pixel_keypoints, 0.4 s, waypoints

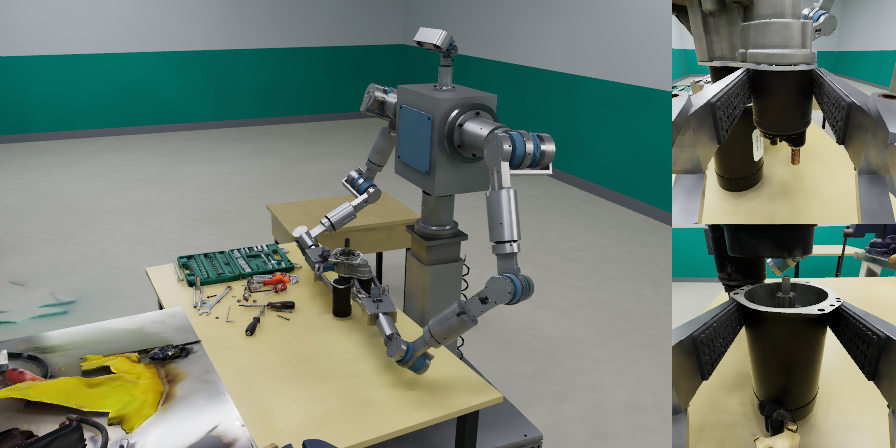R 19 193 1999, 40 45 -80, -91 15 -38, 63. L 85 169 1939, -19 -41 89, 98 -7 17, 48. Camera 968, 0 -94 -34

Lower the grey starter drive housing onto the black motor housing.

R491564500512592497500596505 L537615501531584499523585503
